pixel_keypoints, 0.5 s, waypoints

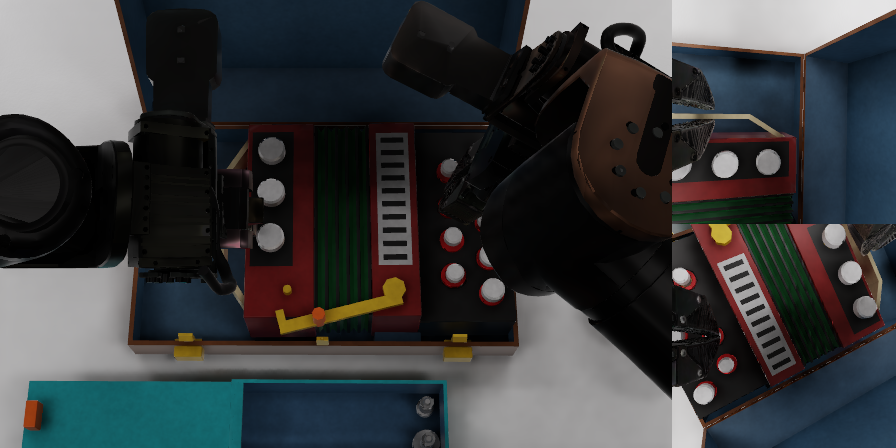R 101 -24 846, -27 22 94, 42 -85 32, 0. L -99 -2 845, 0 6 100, 100 -1 0, 9. Camera 861, -1 -36 -93

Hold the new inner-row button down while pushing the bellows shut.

R679403502614477502623447502 L366466474408488478368479479
